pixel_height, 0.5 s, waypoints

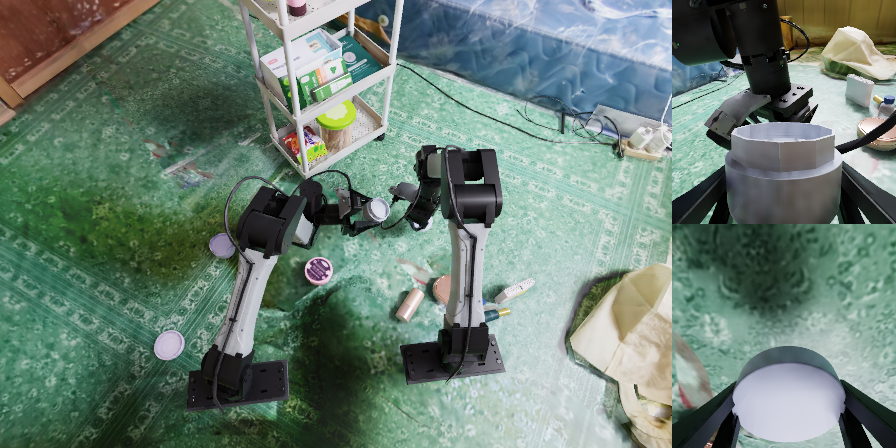R 224 997 546, 1 100 -6, 57 4 82, 64. L 79 907 521, 99 11 10, 9 10 -99, 64. Camera 1070, -2 88 47, 100 2 0

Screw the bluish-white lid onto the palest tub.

R420199204508464518459 L373212162499500500460
